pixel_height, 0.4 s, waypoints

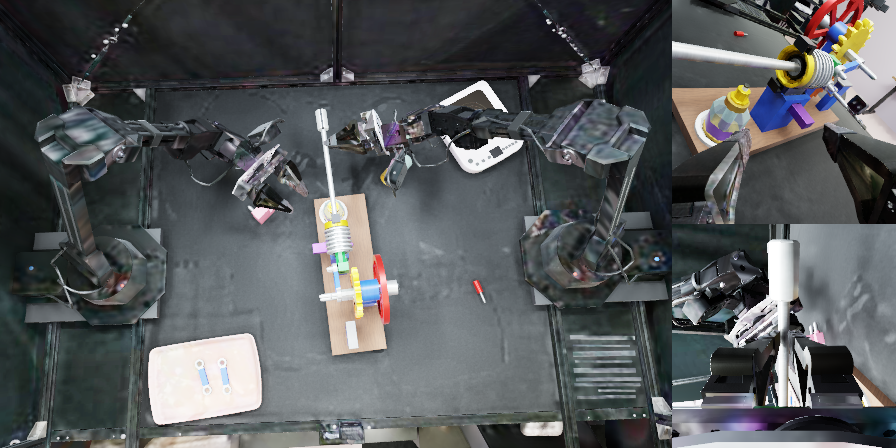R -11 933 390, -96 26 -13, 26 97 4, 6. L -82 949 281, 80 14 -59, -43 -55 -72, 54. Camera 1053, 0 97 23, 100 0 0

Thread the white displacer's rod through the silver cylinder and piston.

R331151119500499500494 L295198104500500500502
